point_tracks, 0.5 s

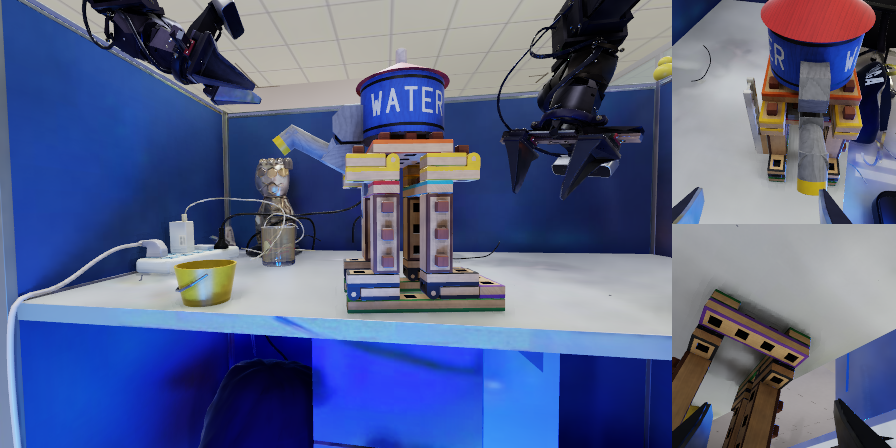R 282 -52 429, -38 92 2, 47 21 -86, 59. L -126 -194 454, 91 41 10, 9 5 -99, 55. Camera 124, -1 -100 -4
0: (573.1, 106.2, 0.427)
1: (511.8, 183.9, 0.463)
2: (571.2, 190.0, 0.395)
10: (171.6, 53.4, 0.442)
11: (244.9, 80.8, 0.416)
12: (254.6, 100.3, 0.491)

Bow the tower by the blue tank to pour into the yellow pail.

0: (580.0, 95.9, 0.425)
1: (514.5, 172.8, 0.464)
2: (573.9, 179.4, 0.396)
10: (171.9, 54.7, 0.442)
11: (244.8, 81.3, 0.415)
12: (255.0, 101.5, 0.491)
